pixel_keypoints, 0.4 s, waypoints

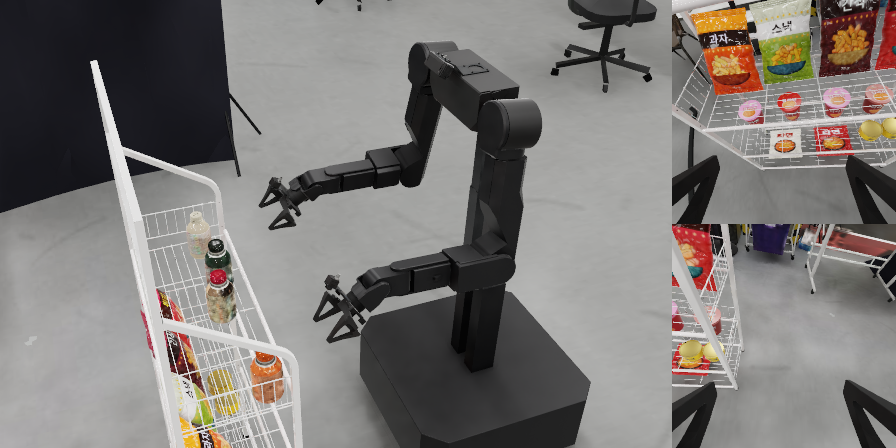R -207 -25 2317, -81 57 15, -35 -67 66, 99. L -28 255 1887, -76 64 -1, -34 -39 86, 99. Base. Camera 1218, 0 -83 -56

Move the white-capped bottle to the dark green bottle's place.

B517492498
